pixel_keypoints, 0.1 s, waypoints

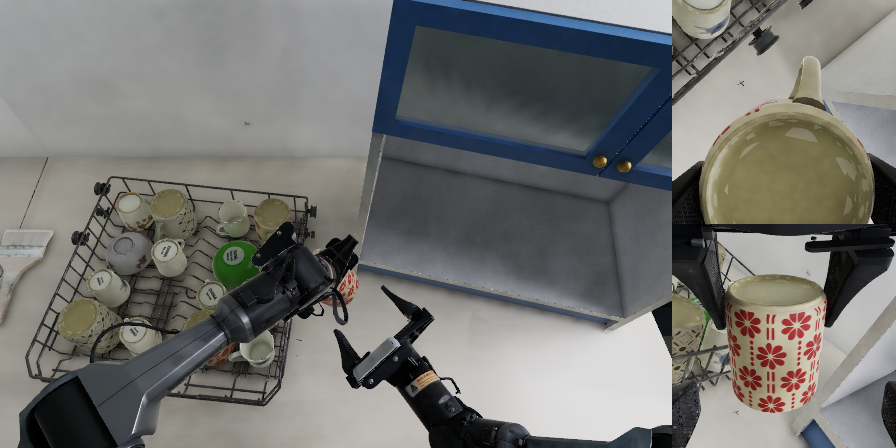R 46 149 701, -53 -61 58, 73 -68 -5, 100. L -20 91 728, 11 13 99, 68 -73 3, 80. Camera 871, 4 -52 -85

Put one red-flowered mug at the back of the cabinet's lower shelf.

R574725500501672501555599501 L478575480509546480475602486
